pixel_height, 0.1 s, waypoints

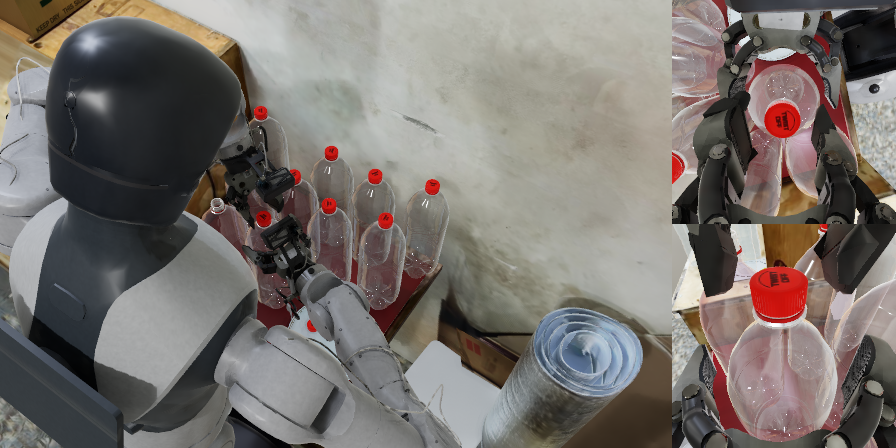R -146 1089 727, -63 7 78, 78 0 63, 109. L -146 1026 725, 32 86 -39, -78 0 -63, 47. Camera 1356, 0 82 57, 100 0 0

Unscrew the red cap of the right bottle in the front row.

R266232268500500500465 L263216330500500500499
